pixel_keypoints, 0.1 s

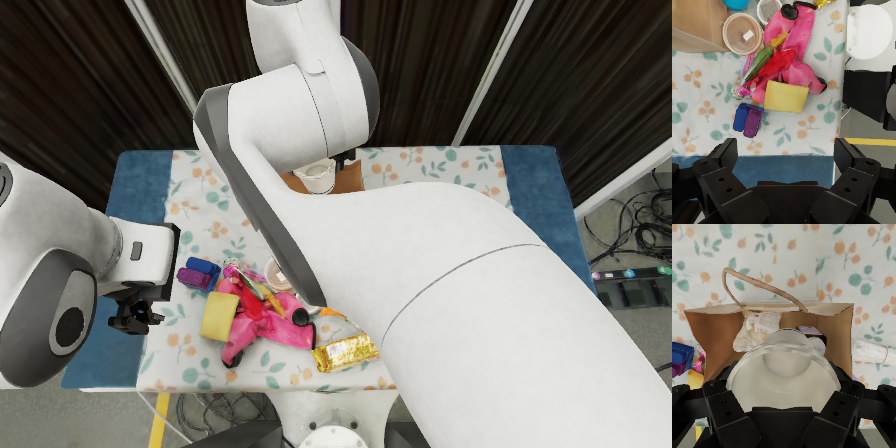R -37 -97 661, 3 38 93, 100 -4 -2, 70. L -267 98 595, 3 36 93, 0 93 -36, 85. Camera 896, -3 -38 -92

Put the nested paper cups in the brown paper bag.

R474369554457430545504427546
